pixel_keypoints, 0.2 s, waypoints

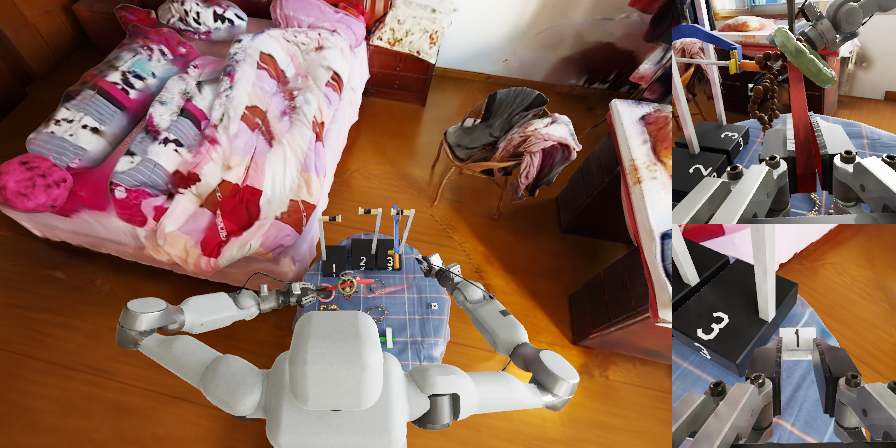R 344 142 1453, -34 -32 88, 89 -42 19, 21. L -24 236 1263, 97 -13 20, 22 80 -56, 10. Camera 1442, -1 -53 -84

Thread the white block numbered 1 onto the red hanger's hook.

R604571480582553479585549476 L464611501496603504495595498
